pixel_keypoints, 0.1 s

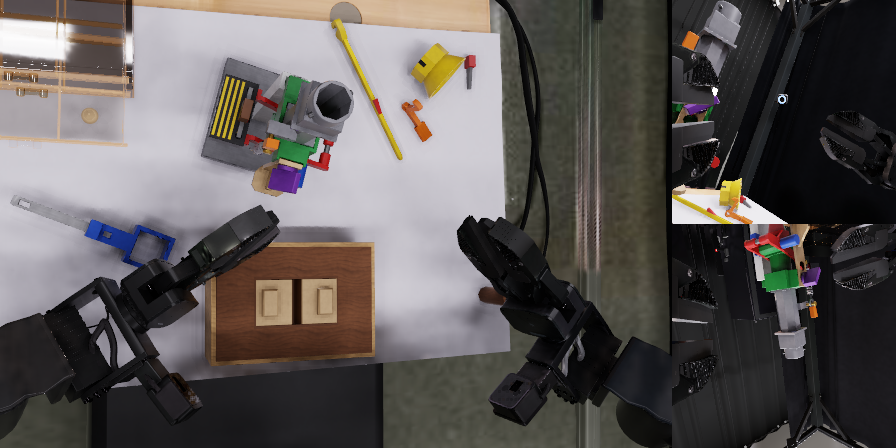R 162 5 694, -62 -69 -37, 49 3 -87, 16. L -76 -1 679, 82 -56 6, 4 17 98, 16. Camera 876, 30 -4 -95

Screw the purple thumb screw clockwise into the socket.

R698610500634506500656508500 L342604519429501501420494508
